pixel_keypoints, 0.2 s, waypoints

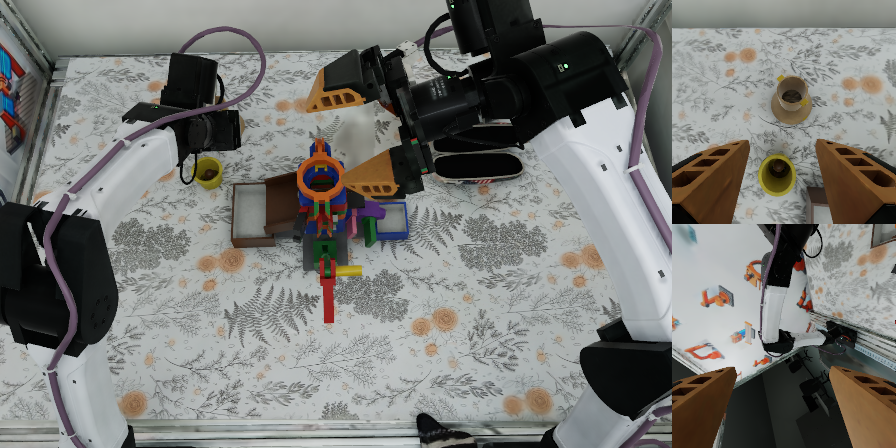R -1 -82 538, -93 28 23, 36 66 66, 92. L -221 -159 903, -10 -18 98, 99 -6 9, 63. Camera 845, -1 -42 -91

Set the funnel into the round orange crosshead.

R617320493478307488519439498 L360344509402338503350341510
